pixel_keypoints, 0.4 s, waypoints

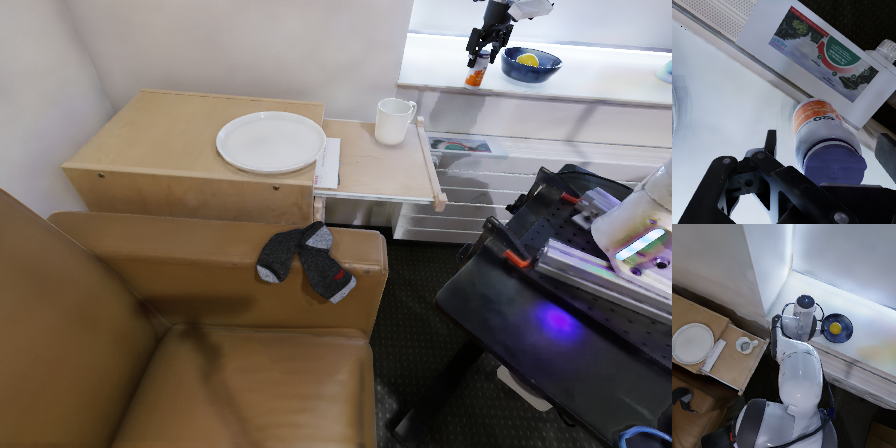R 430 -473 968, -5 69 72, -86 34 -38, 83. Camera 417, 5 -69 -72

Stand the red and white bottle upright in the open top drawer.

R659193497654259496632266499
